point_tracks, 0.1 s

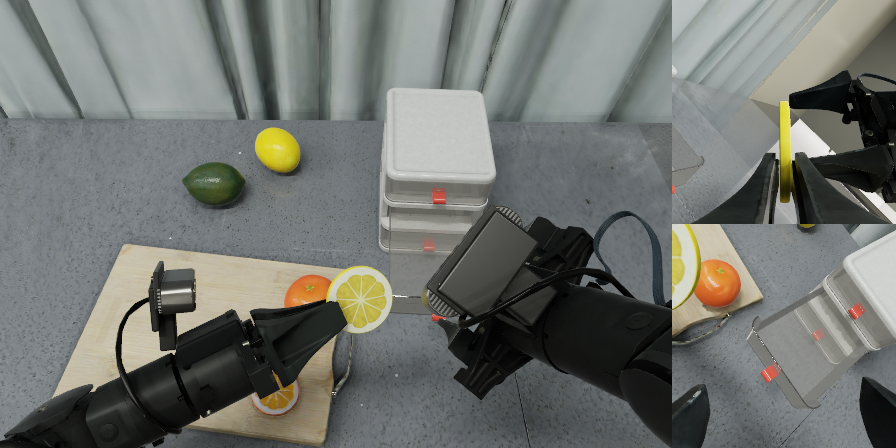R 122 55 481, -28 -10 95, 60 -79 10, 74. L -6 77 474, 89 -41 19, 26 12 -96, 5. Camera 653, 0 -62 -78
0: (576.2, 326.6, 0.366)
1: (447.0, 333.3, 0.476)
2: (511.0, 244.7, 0.486)
10: (194.3, 381.7, 0.452)
11: (332.3, 319.6, 0.462)
12: (324.9, 311.4, 0.486)

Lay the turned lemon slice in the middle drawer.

0: (584.6, 347.3, 0.353)
1: (448.5, 364.5, 0.459)
2: (483.2, 253.3, 0.465)
10: (241.8, 391.0, 0.453)
11: (385.5, 347.5, 0.455)
12: (380.9, 342.9, 0.476)
